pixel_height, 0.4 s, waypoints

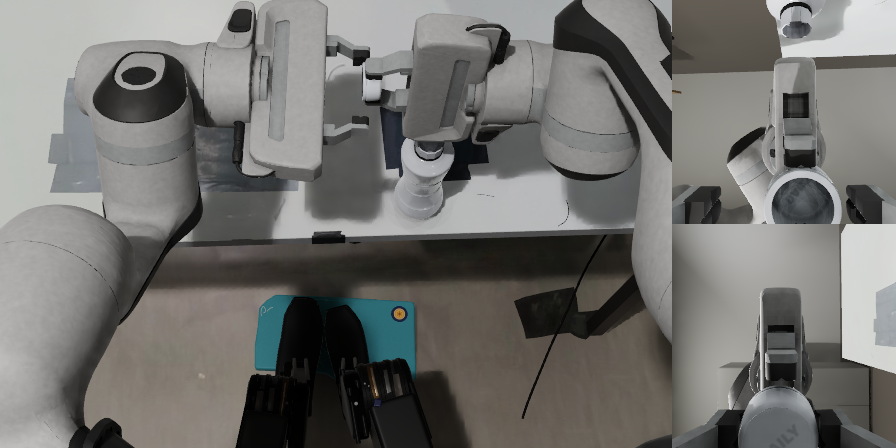R 41 805 482, -100 0 0, 0 100 0, 39. L 24 806 473, 100 2 -3, 3 0 100, 70. Camera 1127, 0 93 37, 100 0 0

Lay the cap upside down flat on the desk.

R374083322500500500495 L362083324499497497480
